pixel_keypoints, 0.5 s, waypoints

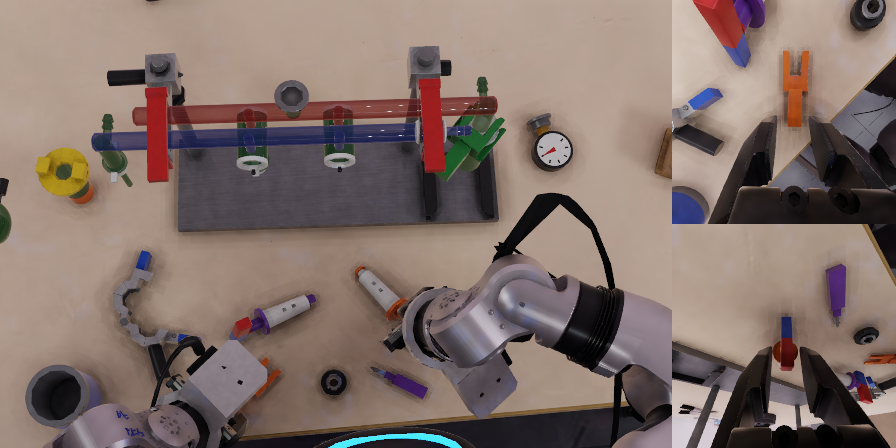R 76 96 895, -18 6 98, -75 63 -18, 27. L -108 183 898, 26 0 96, 73 66 -20, 30. Camera 927, 0 -28 -96

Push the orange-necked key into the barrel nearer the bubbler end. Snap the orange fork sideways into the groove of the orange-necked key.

R611650499591622499559664500 L343819499414806498375748499
